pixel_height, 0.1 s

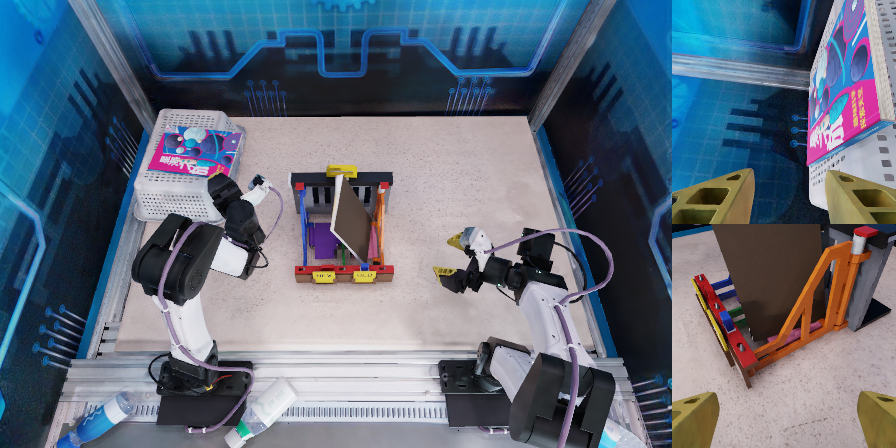R 229 820 379, -79 37 48, 52 0 86, 69. L -288 804 570, -53 -1 85, 10 99 7, 35. Camera 970, -1 87 49, 100 1 0

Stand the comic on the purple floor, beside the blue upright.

R446256150500500500501 L222180146491489513499
